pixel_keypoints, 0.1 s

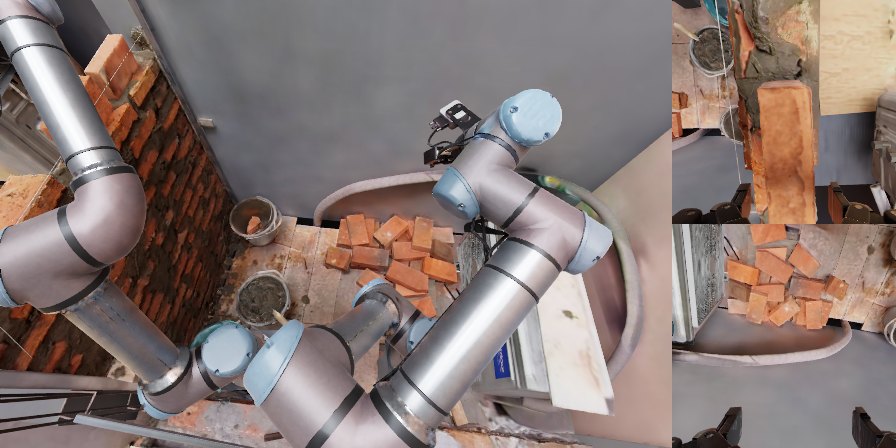R 269 -147 733, 1 -1 100, -100 4 1, 88. L -687 -319 766, 1 25 97, -99 -14 5, 66. Camera 1615, -1 -49 -87

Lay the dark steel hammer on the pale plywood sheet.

R635389500637405500590408500 L166246484203300486234306487
